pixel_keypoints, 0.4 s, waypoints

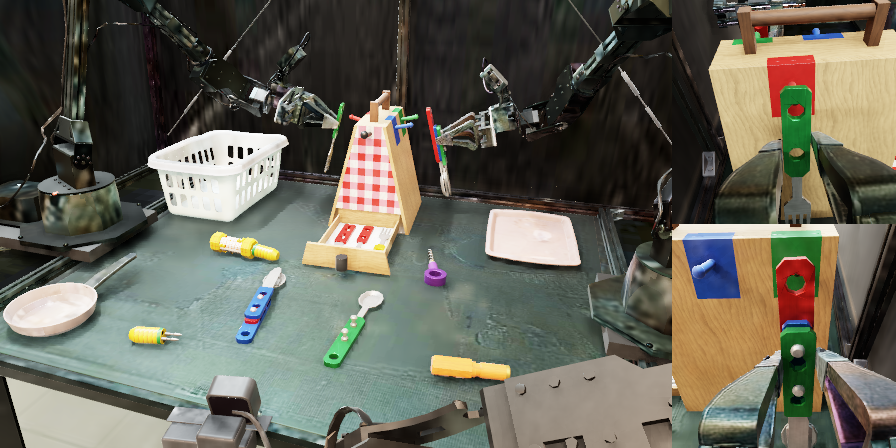R 211 -168 1094, -94 13 31, 24 -39 89, 21. L -6 -201 1108, 93 33 -15, -28 38 -88, 19. Camera 432, 0 -92 -40

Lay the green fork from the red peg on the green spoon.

R670355500606374509608370492 L435312422480369423487362405
